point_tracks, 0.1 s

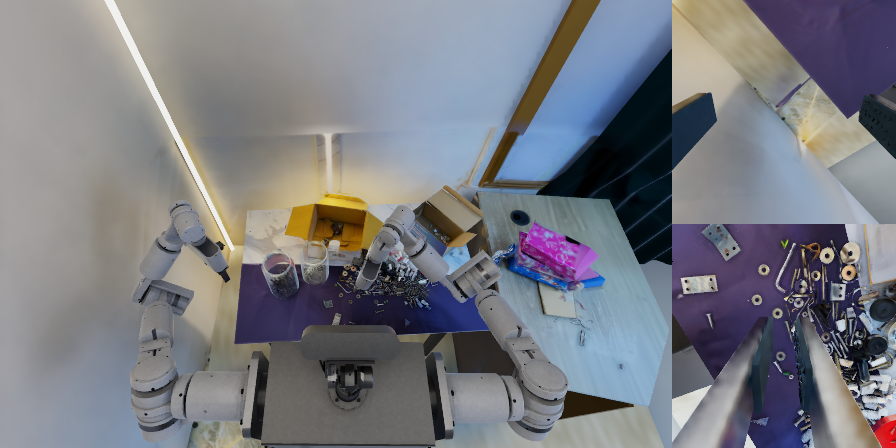R 91 185 1227, -16 48 86, 38 -78 51, 13. L -396 151 1181, 3 59 80, 76 51 -41, 94. Camera 1275, 0 -55 -83
0: (371.1, 264.3, 1.124)
1: (360.8, 281.9, 1.219)
2: (364.0, 273.7, 1.236)
10: (204.7, 250.3, 1.084)
11: (227.4, 279.6, 1.157)
12: (206.0, 260.1, 1.204)

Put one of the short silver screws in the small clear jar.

0: (375.5, 272.3, 1.144)
1: (366.8, 291.4, 1.235)
2: (369.6, 280.2, 1.258)
10: (204.7, 250.3, 1.084)
11: (227.3, 279.6, 1.157)
12: (206.0, 260.1, 1.204)
